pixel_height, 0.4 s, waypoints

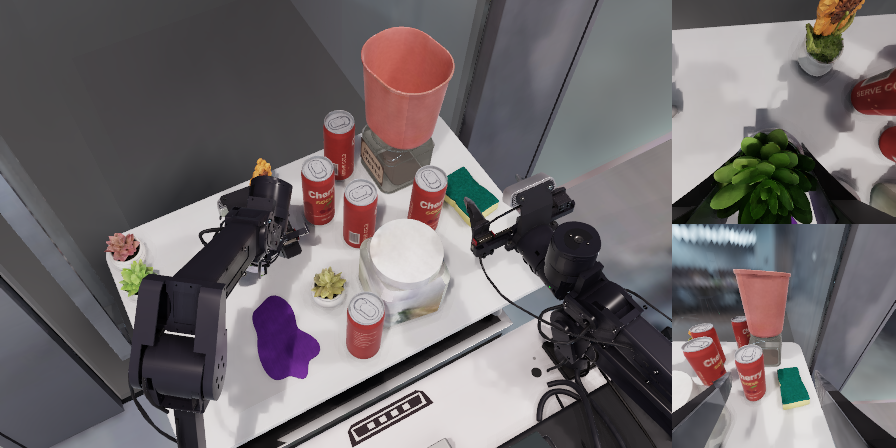R 250 849 583, -41 14 90, 91 -6 42, 87. L -138 971 541, -19 91 36, 90 2 43, 61. Camera 1035, 0 85 53, 100 0 0

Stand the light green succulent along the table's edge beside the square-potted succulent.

L179303052501501499459
